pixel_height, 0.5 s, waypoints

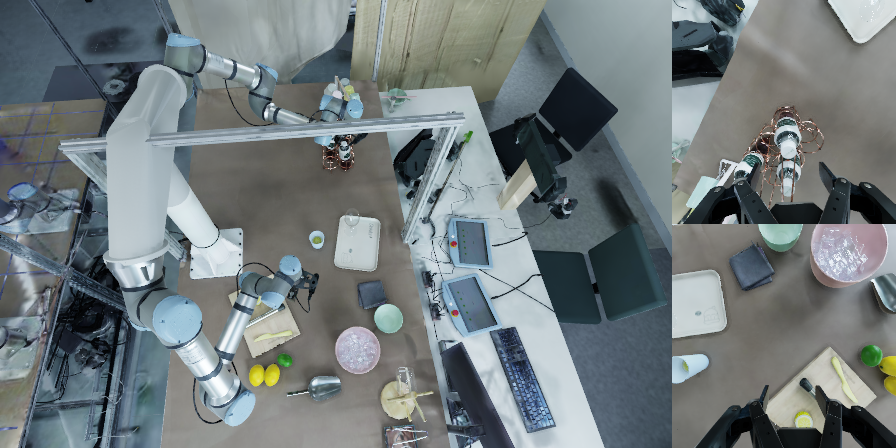R -163 1562 474, 0 100 0, -27 0 -96, 71. L 54 1512 1281, -12 96 23, -76 6 -65, 88. Camera 1770, 0 89 46, 100 0 0

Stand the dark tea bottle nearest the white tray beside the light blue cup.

R297290208500500500501 L344144215500500500459
